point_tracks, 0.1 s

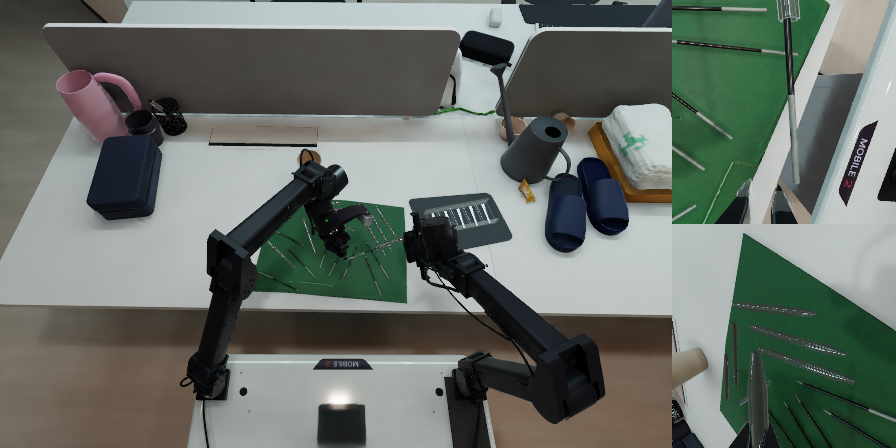R 178 39 943, -27 -21 94, 20 94 26, 8. L 16 73 910, 37 75 56, 32 46 -83, 13. Camera 958, 0 -49 -87
0: (429.0, 252.1, 0.831)
1: (404.3, 234.1, 0.940)
2: (405.9, 244.2, 0.947)
10: (323.8, 217.0, 0.844)
11: (344.7, 257.1, 0.897)
12: (340.3, 250.1, 0.924)

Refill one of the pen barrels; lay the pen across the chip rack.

0: (446.0, 241.1, 0.841)
1: (413.5, 230.9, 0.947)
2: (414.3, 238.4, 0.950)
10: (309.6, 217.6, 0.838)
11: (328.3, 258.0, 0.897)
12: (325.4, 249.9, 0.923)
